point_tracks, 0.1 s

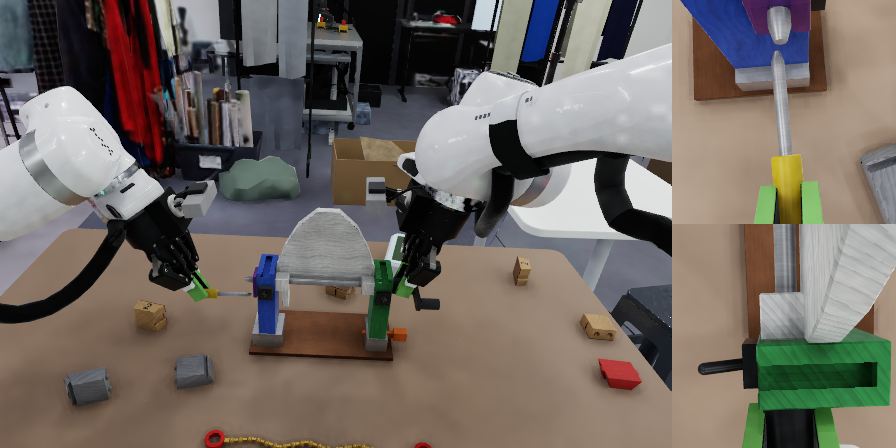R 109 95 758, -32 80 50, 0 -53 85, 25. L -223 106 768, 45 78 44, 1 48 -87, 15. Camera 593, 6 -87 -49
0: (435.7, 222.9, 0.698)
1: (405.5, 292.4, 0.739)
2: (402.1, 274.4, 0.777)
10: (153.1, 231.9, 0.716)
11: (195.9, 295.6, 0.753)
12: (201.1, 282.7, 0.783)

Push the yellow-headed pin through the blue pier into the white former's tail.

0: (435.7, 222.9, 0.698)
1: (404.6, 287.3, 0.749)
2: (403.1, 279.3, 0.766)
10: (156.2, 233.5, 0.715)
11: (200.0, 294.4, 0.758)
12: (203.2, 286.8, 0.776)
